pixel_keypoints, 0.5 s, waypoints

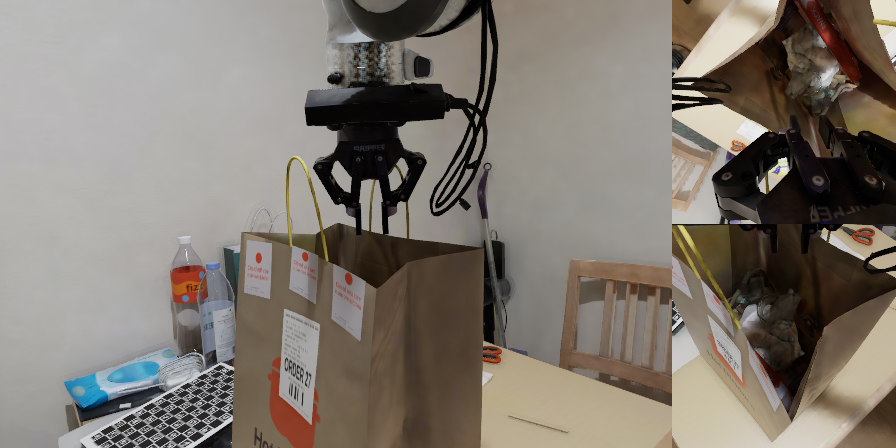R 46 0 578, 7 92 38, -100 4 9, 29. Camera 491, -4 -99 -15

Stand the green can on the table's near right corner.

R505474584531590583506609536
